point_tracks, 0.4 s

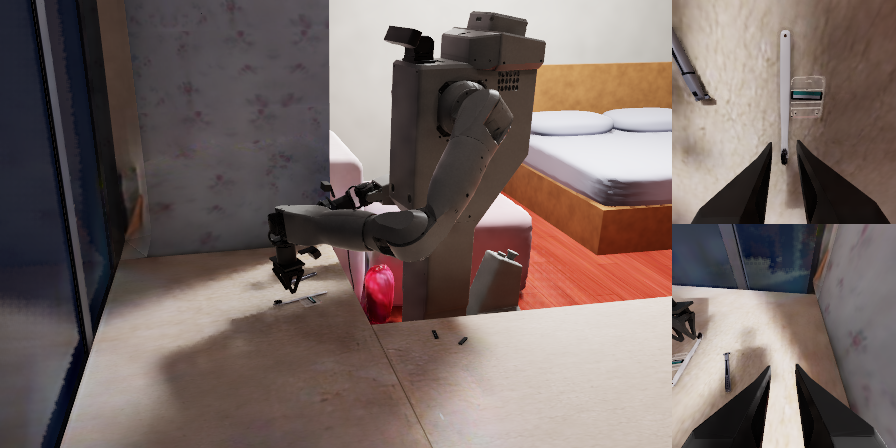R -84 -13 2170, -89 42 -19, -34 -33 88, 29. L -134 188 1900, 8 92 39, 52 29 -80, 29. Camera 876, 0 -94 -34
0: (342.6, 205.2, 2.193)
1: (313.2, 222.4, 2.149)
2: (308.8, 217.7, 2.192)
10: (285.8, 251.0, 1.853)
11: (294.2, 291.0, 1.880)
12: (286.4, 284.8, 1.920)

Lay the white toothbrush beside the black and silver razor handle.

0: (343.0, 205.5, 2.192)
1: (313.8, 222.8, 2.147)
2: (309.1, 218.0, 2.191)
10: (283.4, 254.0, 1.850)
11: (291.9, 294.0, 1.877)
12: (283.6, 287.6, 1.917)
